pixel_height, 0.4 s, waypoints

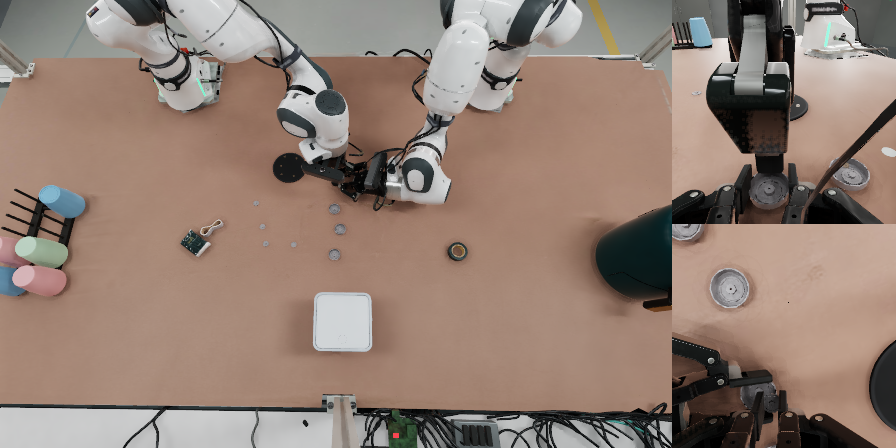R -18 1025 534, -1 100 0, -95 -1 31, 16. L -7 1046 529, -89 34 30, 32 0 95, 35. Camera 1061, -1 94 33, 100 1 0

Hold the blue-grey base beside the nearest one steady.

R337177026500500499484 L337179014500500499465
